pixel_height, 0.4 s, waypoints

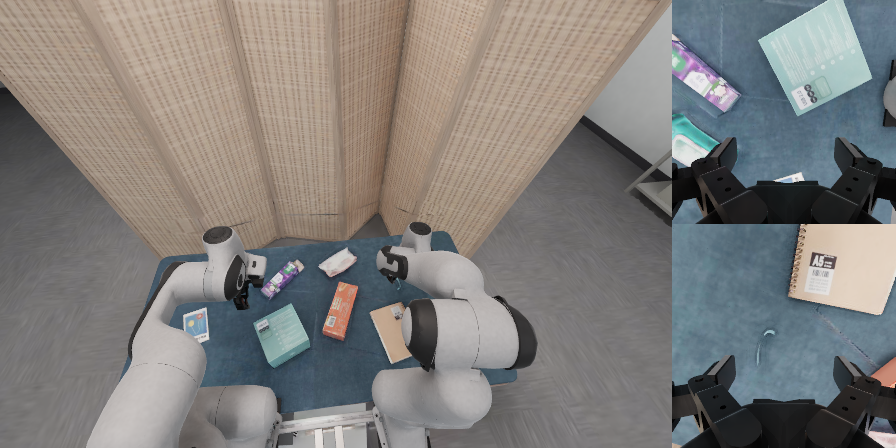R 278 1000 539, 1 100 0, -88 1 -48, 85. L -289 852 392, -1 100 -1, 4 -1 -100, 85. Camera 1147, 1 77 63, 100 -1 0

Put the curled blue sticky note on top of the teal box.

R399276084500536501500
